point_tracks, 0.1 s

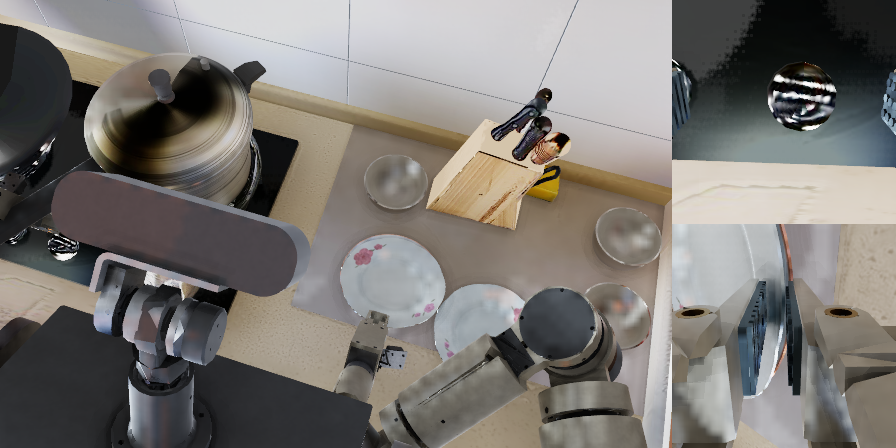R 65 153 986, 20 -21 96, -23 94 25, 8. L -472 -2 1029, 10 20 97, 96 23 -14, 76. Camera 999, 0 -45 -89
0: (366.0, 354.9, 0.872)
1: (380.3, 315.2, 0.983)
2: (375.8, 331.9, 0.990)
10: (-3.4, 205.2, 0.912)
11: (69.2, 229.5, 1.022)
12: (15.9, 215.6, 1.036)

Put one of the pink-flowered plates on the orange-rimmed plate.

0: (368.9, 345.5, 0.877)
1: (380.2, 316.0, 0.993)
2: (376.0, 331.4, 0.997)
